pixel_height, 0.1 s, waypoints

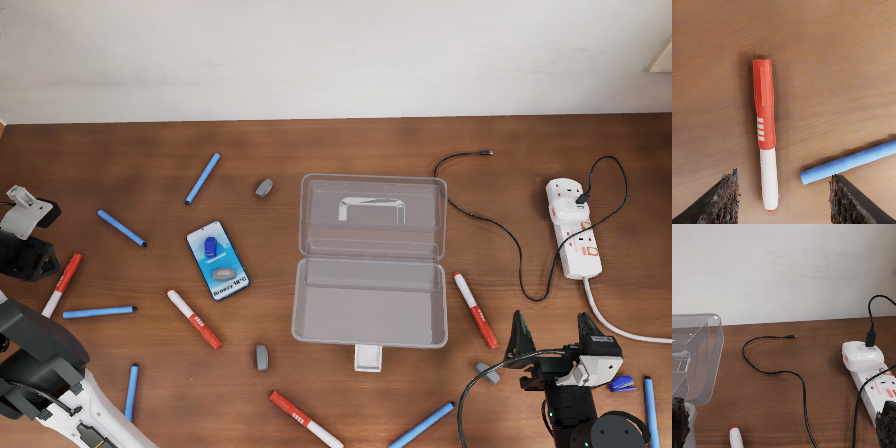R 296 687 188, 1 6 100, 100 6 -1, 91. L -520 767 313, 5 99 16, 95 0 -31, 43. Camera 878, -2 89 45, 100 2 0

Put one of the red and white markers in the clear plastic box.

R552320191 L034267100497493501501
